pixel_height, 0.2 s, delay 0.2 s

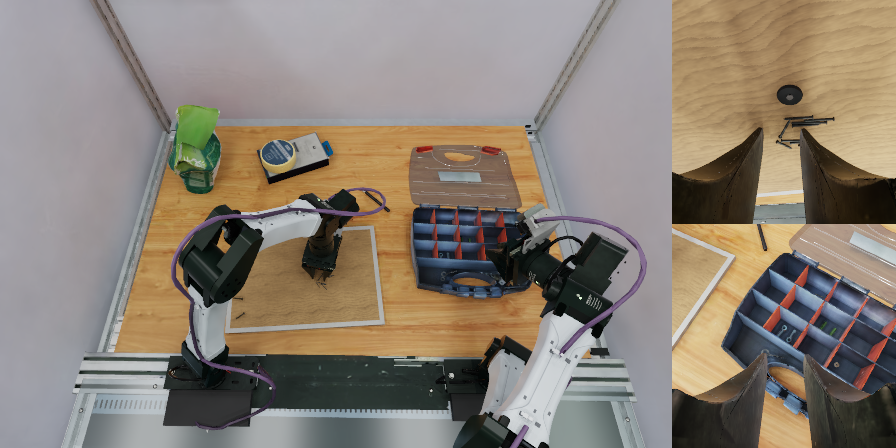R 310 744 359, -46 40 80, 87 -1 50, 29. L -58 947 394, 0 100 3, 97 1 -26, 26. Camera 969, -2 87 49, 100 2 0

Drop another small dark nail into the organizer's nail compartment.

R496250225500500500501 L319276017499500501495
